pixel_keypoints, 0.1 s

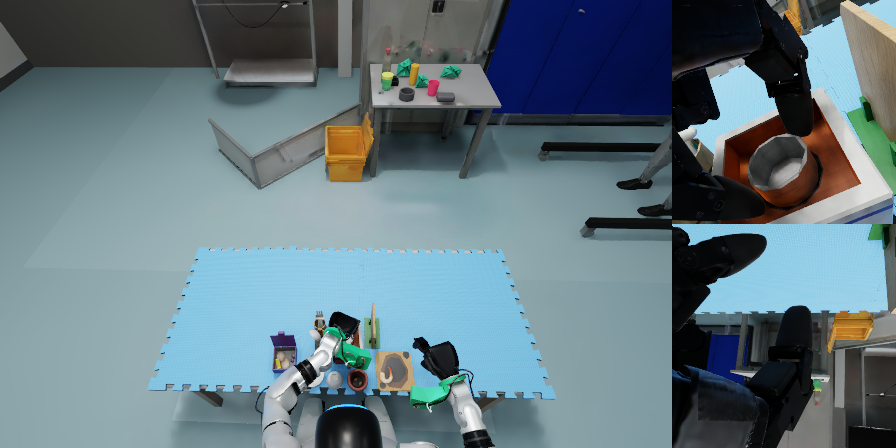R 249 384 965, -23 20 95, -44 -89 8, 40, tips -4 58 135, -5 106 134, -43 38 56. L 38 380 1088, -3 59 81, -66 59 -46, 44, tips 9 -59 135, 7 -109 136, -38 -38 67. Camera 1182, -3 -64 -77

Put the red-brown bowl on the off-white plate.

R605705500589709500578677500t500500500i500499500 L514648477504681476519654482t500500500i500500500
